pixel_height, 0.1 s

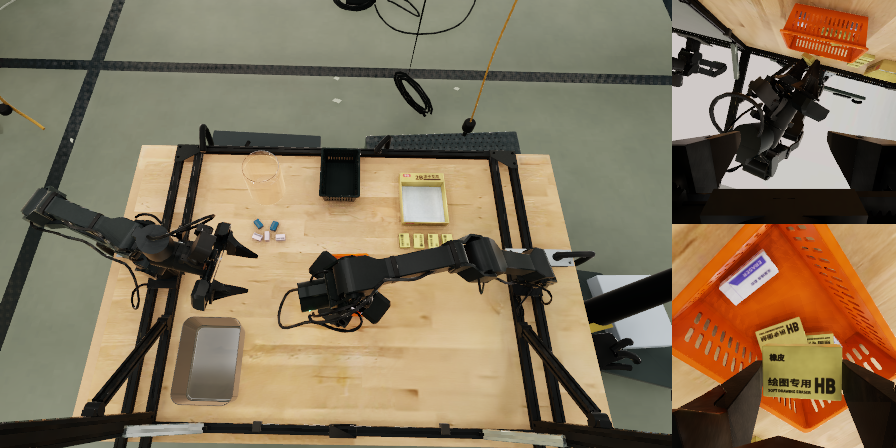R 34 916 242, 0 96 26, -78 -16 60, 40. L -181 808 242, 96 21 -17, 12 25 96, 80. Camera 1009, 0 92 40, 100 0 0

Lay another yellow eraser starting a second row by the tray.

R351282094498504501460 L248273201500500500500
